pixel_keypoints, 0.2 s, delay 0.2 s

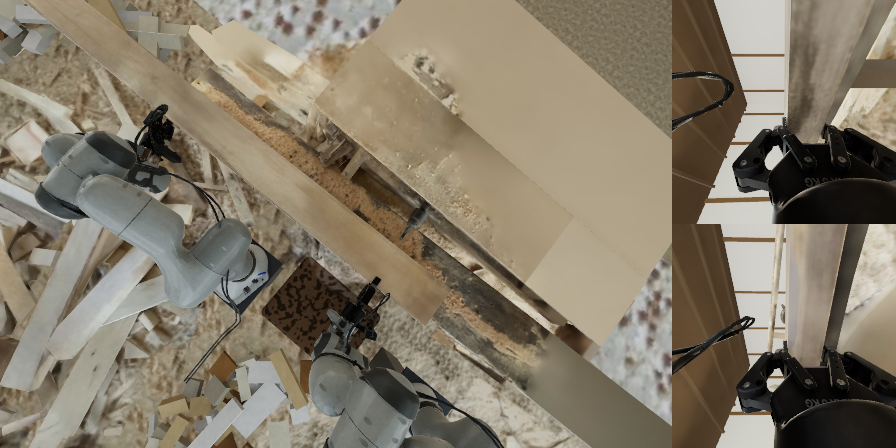R 143 198 1043, 59 -80 12, 0 15 99, 53. L -653 -437 1142, 33 -93 15, -1 15 99, 53. Camera 1094, 0 -14 -99

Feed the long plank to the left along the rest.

R518622500536580520536578481 L316368492331330473327323508
